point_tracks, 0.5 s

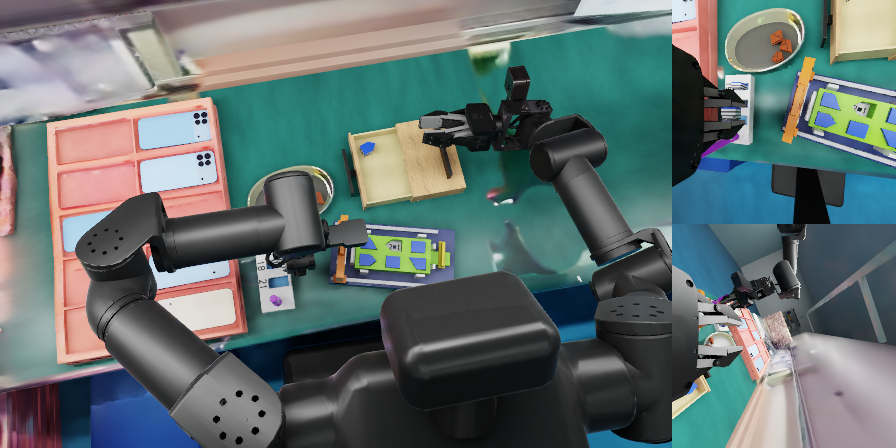R 178 -182 1013, -100 6 -5, -7 -80 60, 33. L -80 78 1084, -8 30 95, 20 94 -28, 20. Camera 1175, 0 -26 -97
0: (489.3, 126.7, 1.019)
1: (430.7, 139.2, 0.997)
2: (425.7, 120.2, 1.029)
10: (297.9, 246.9, 0.970)
11: (298.9, 271.4, 1.078)
12: (295.5, 252.6, 1.090)

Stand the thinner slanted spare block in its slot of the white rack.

0: (489.3, 126.6, 1.019)
1: (430.7, 139.3, 0.997)
2: (425.7, 120.1, 1.029)
10: (300.3, 267.1, 1.016)
11: (284.9, 285.8, 1.119)
12: (283.4, 273.1, 1.126)
